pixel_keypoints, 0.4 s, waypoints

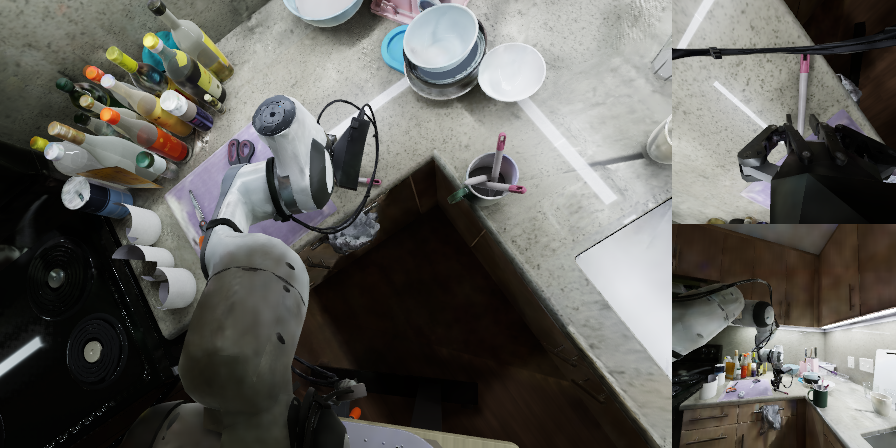R -3 -113 895, 26 14 96, -19 98 -9, 36. Camera 852, -26 -14 -96

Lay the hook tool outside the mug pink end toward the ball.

R483405499499422497497434501
